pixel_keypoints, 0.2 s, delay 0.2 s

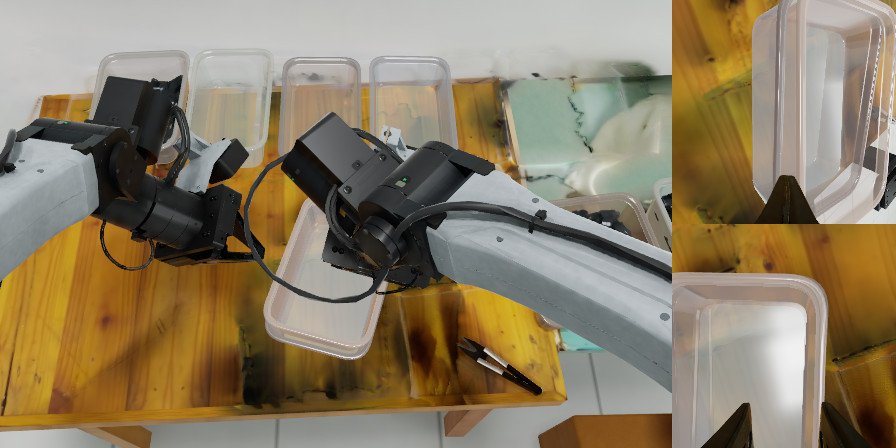R 42 26 653, -2 12 99, 96 26 -1, 34. L -92 29 674, 66 34 67, 74 -17 -65, 0. Camera 707, -2 -46 -89

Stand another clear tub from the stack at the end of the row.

R551553466518548475571573471 L325481500423537500412540500
